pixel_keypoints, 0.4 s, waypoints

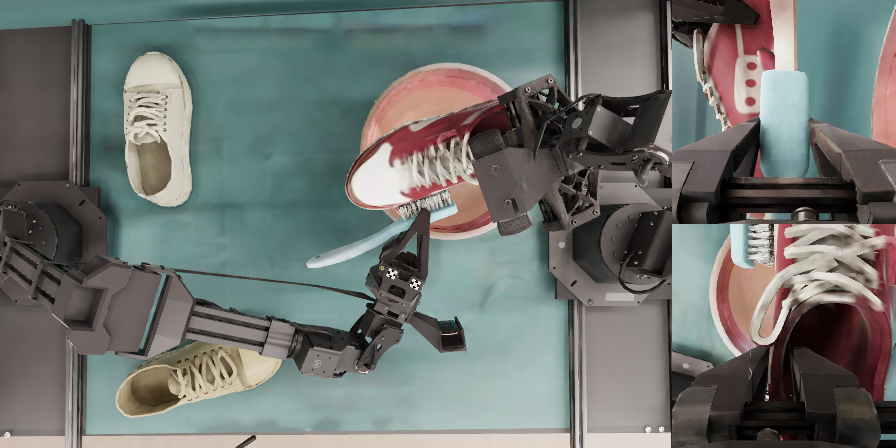R 198 -72 588, -26 1 97, -37 -93 -9, 11. L 113 -8 645, 40 -90 -17, 10 -14 98, 30. Camera 854, 0 -3 -100

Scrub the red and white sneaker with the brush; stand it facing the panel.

R741385500671422499665398501 L503611480552495458552498504
